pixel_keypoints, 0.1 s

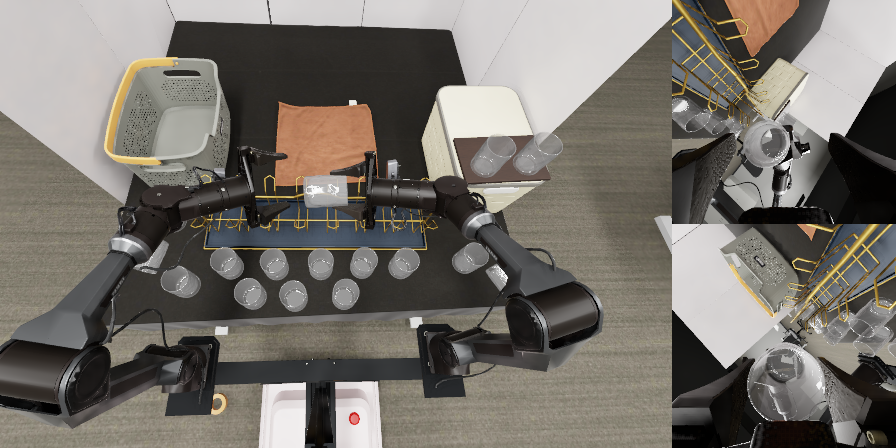R 5 -74 643, -94 -10 33, 4 91 41, 67. L -113 -87 621, 80 -28 53, 3 -87 -50, 100. Camera 850, 4 -40 -92

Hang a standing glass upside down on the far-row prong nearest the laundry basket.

R555448480497412473497465468 L389457500444395500448476500
